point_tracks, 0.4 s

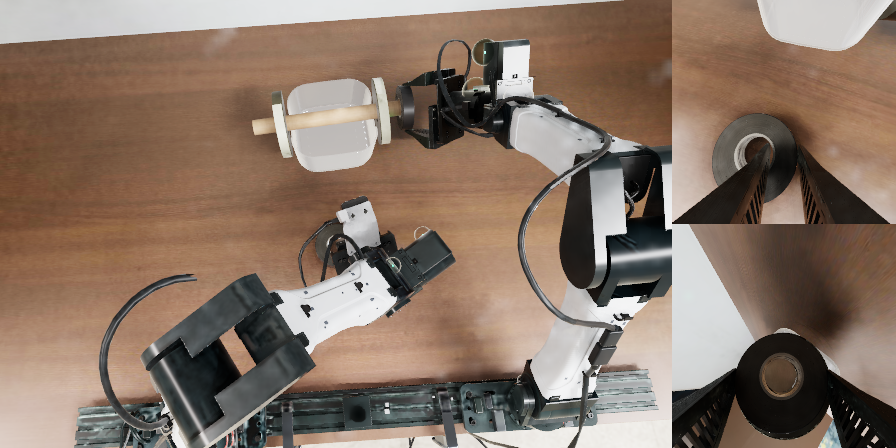R 130 -205 813, -69 -19 69, 10 93 36, 76. L 27 27 793, -24 -35 90, 93 -34 11, 24. Camera 791, -1 -31 -95
0: (471.1, 109.3, 0.729)
1: (408.8, 79.3, 0.795)
2: (411.2, 135.0, 0.830)
10: (373.7, 270.5, 0.684)
11: (363.8, 235.0, 0.795)
12: (339.8, 243.9, 0.790)

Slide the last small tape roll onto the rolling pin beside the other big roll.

0: (472.2, 108.9, 0.726)
1: (410.7, 90.9, 0.801)
2: (412.0, 123.0, 0.821)
10: (374.0, 272.5, 0.686)
11: (357.8, 240.9, 0.797)
12: (347.1, 244.9, 0.795)
